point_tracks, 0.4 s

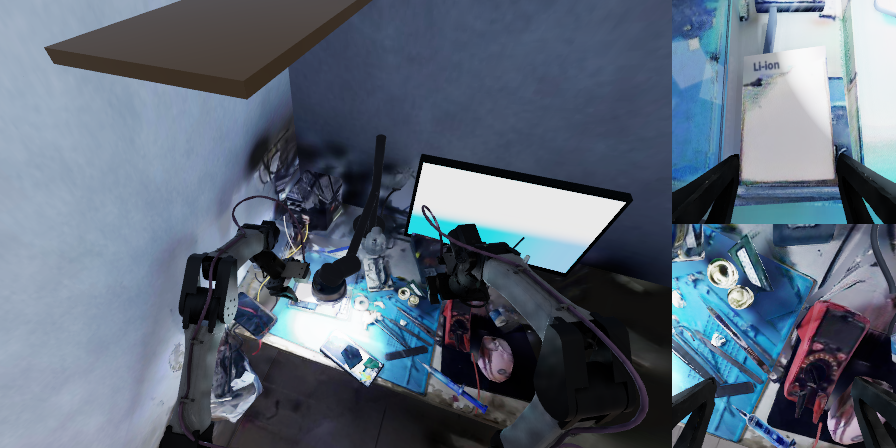R 293 187 839, -1 50 87, 100 -5 4, 89. L -116 197 982, 56 67 49, -25 70 -67, 63. Camera 879, -1 -69 -72
0: (465.8, 280.1, 0.735)
1: (428.3, 297.5, 0.836)
2: (469.8, 295.1, 0.841)
10: (271.9, 264.8, 0.923)
11: (293.2, 300.6, 0.954)
12: (302.2, 277.8, 1.010)

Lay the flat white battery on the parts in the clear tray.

0: (465.8, 280.0, 0.735)
1: (428.3, 297.4, 0.836)
2: (469.8, 295.1, 0.841)
10: (271.6, 264.1, 0.919)
11: (292.4, 302.1, 0.946)
12: (302.6, 275.2, 1.011)
